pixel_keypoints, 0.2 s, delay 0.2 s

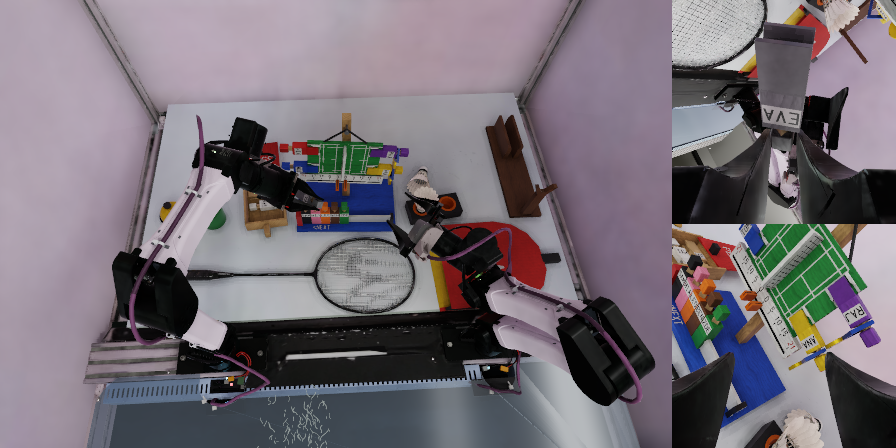R 141 -30 904, -80 -56 21, 50 -82 -29, 70. L -47 -47 872, 66 20 72, 42 -90 -13, 17. Camera 978, -2 -47 -88

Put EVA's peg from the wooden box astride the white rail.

R608492461547486439562437415 L450439459507447426504459433
